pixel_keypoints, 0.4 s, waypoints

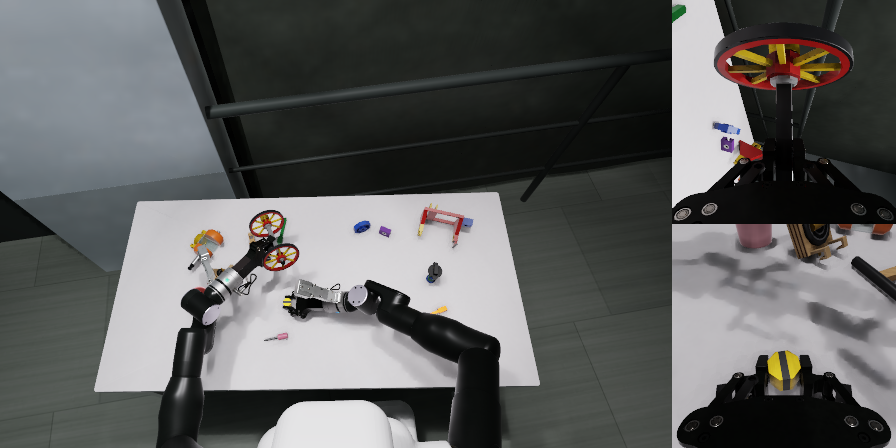R -140 236 1297, -85 11 51, 16 -88 45, 25. L -182 50 1209, 60 -62 51, -4 -65 -76, 12. Camera 1277, 0 -46 -89

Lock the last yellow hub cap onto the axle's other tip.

R487614481452621485454608479 L405570500434524504436530496
